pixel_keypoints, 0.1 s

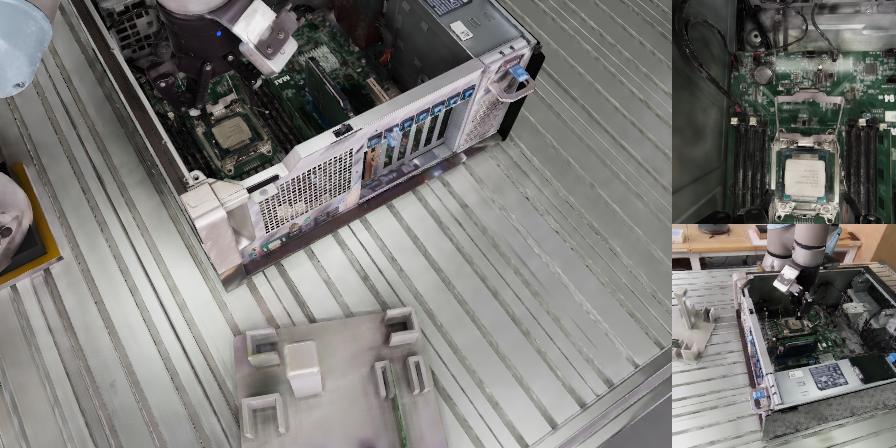R -129 -140 654, 0 45 89, 85 -46 24, 54. Camera 614, 0 -45 -89

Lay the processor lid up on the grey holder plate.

R373232543364359536421319537
